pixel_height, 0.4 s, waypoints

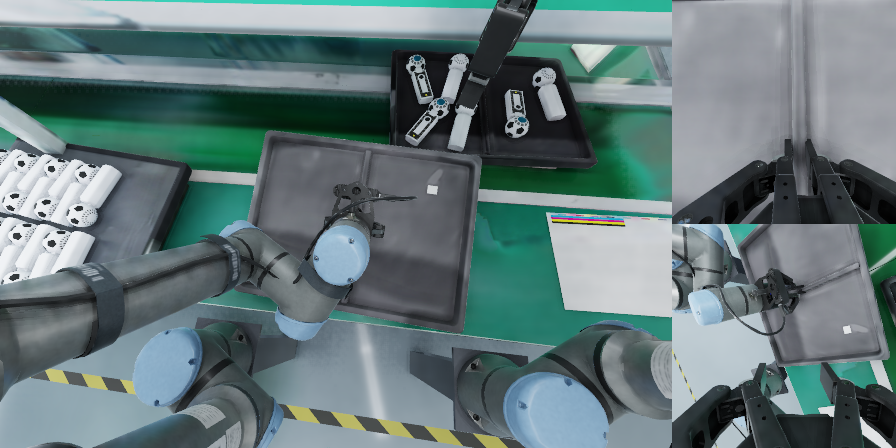R 155 285 285, -18 93 -33, 46 37 80, 58. L 13 649 259, 9 85 52, 98 0 -18, 15. Camera 735, -5 93 36, 100 6 0

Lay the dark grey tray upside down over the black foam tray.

R473091449500500500501 L379221169557519485485
